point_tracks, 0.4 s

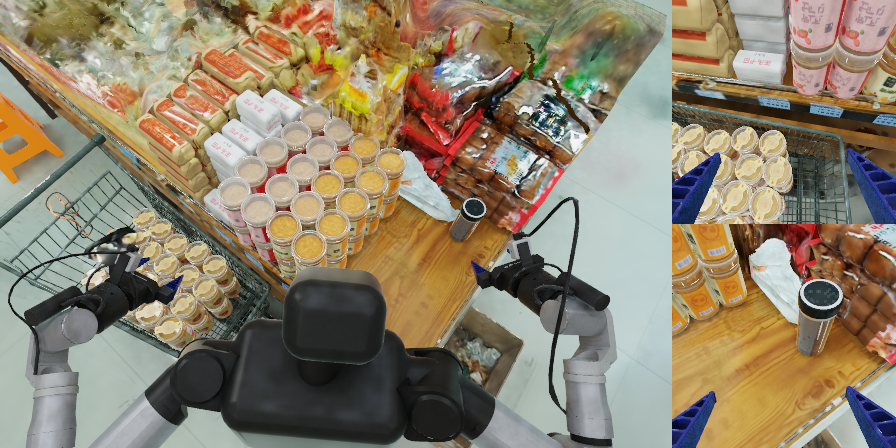R 401 85 1042, -27 -40 88, 95 -28 16, 103. L -438 112 1028, 34 -38 86, 90 40 -18, 103. Camera 1200, 0 -46 -89
0: (523.1, 281.7, 0.937)
1: (470.4, 264.3, 1.033)
2: (512.8, 250.1, 1.052)
10: (126.5, 293.3, 0.925)
11: (183.8, 278.5, 1.017)
12: (143.7, 258.1, 1.039)

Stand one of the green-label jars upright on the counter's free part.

10: (116.7, 304.7, 0.963)
11: (169.4, 288.0, 1.067)
12: (127.2, 273.6, 1.079)
